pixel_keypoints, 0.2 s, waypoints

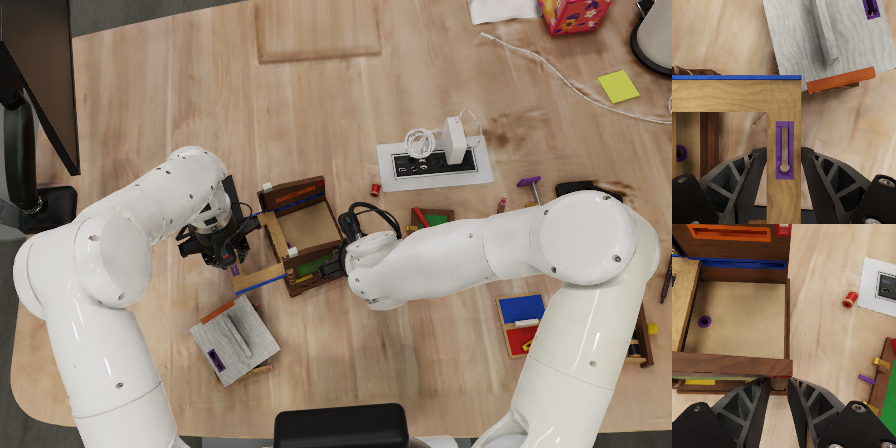R 27 55 1126, -17 -7 98, 93 -35 14, 12. L -199 69 1149, 8 55 83, -93 35 -14, 26. Camera 1169, -1 -40 -91

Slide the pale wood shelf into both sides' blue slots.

R528556500509546501519541500 L392497502402551504412545501
